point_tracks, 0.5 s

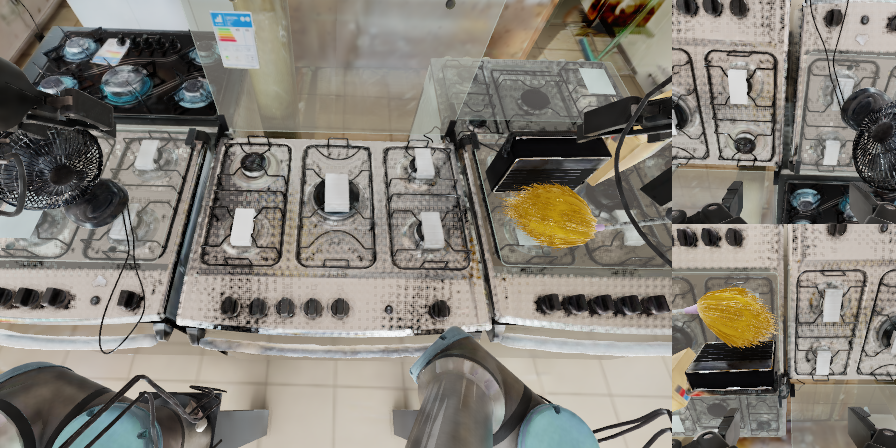R 366 -118 442, 1 -2 100, -100 -1 1, 87. L -350 -128 458, -3 3 100, -100 2 -3, 87. Camera 763, 2 -48 -88
0: (715.4, 104.1, 0.322)
1: (654.9, 134.9, 0.441)
2: (572.6, 134.1, 0.443)
10: (-7.2, 94.5, 0.338)
11: (39.8, 131.0, 0.456)
12: (119.9, 130.4, 0.460)

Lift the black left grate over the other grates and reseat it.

10: (138.1, 102.9, 0.472)
11: (149.5, 155.7, 0.579)
12: (191.4, 130.0, 0.597)
